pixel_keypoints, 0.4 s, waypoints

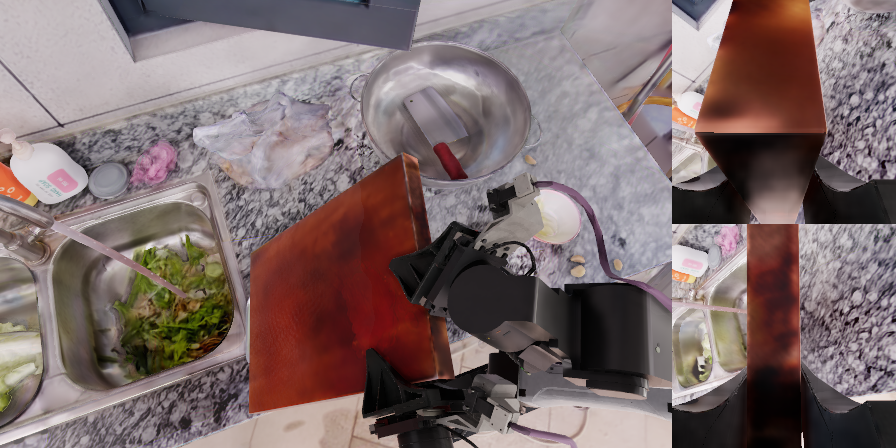R 89 50 566, -43 -47 77, 79 22 58, 29. L 60 164 563, -14 -86 49, 78 21 59, 29. Camera 859, 0 -39 -92

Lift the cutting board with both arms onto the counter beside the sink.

R636654501567562519578565489 L570856519571704541525697505
